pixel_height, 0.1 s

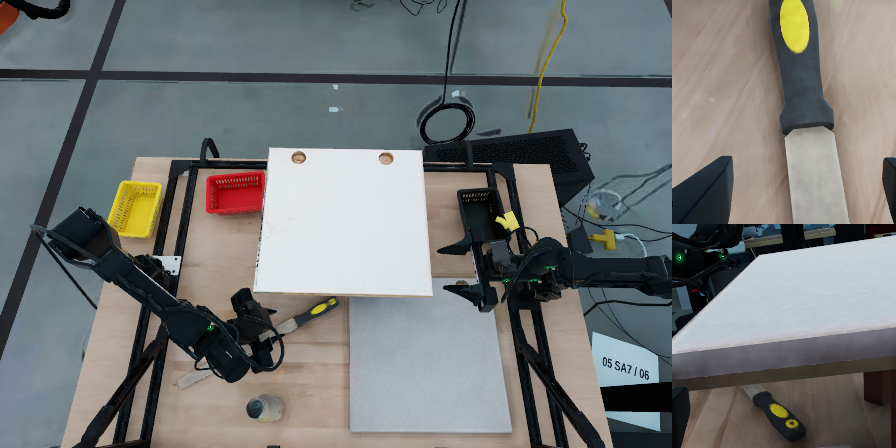R 234 830 267, -100 0 -1, -1 12 99, 80. L -141 961 174, 65 70 31, 39 4 -92, 52. Camera 1025, 0 91 41, 100 0 0

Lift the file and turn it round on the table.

R446269196 L276325062499499501499
